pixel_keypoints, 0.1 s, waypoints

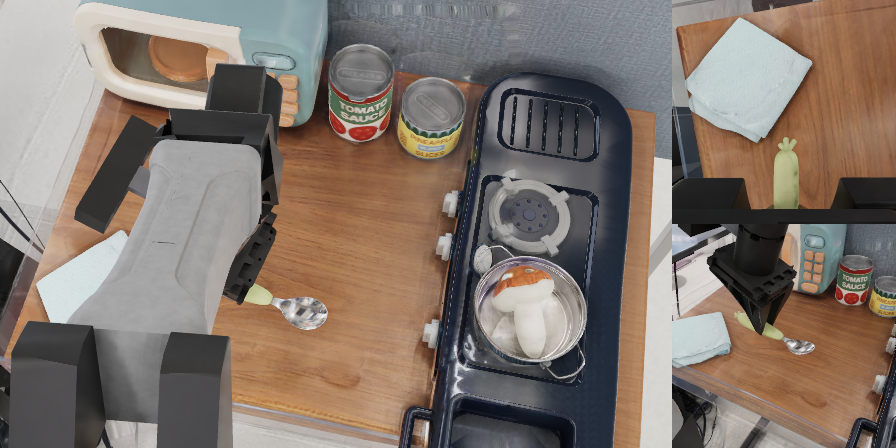R -91 55 817, -31 31 90, 37 -83 42, 18. Camera 822, 0 -44 -90

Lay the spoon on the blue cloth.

R373536508341615509357570506
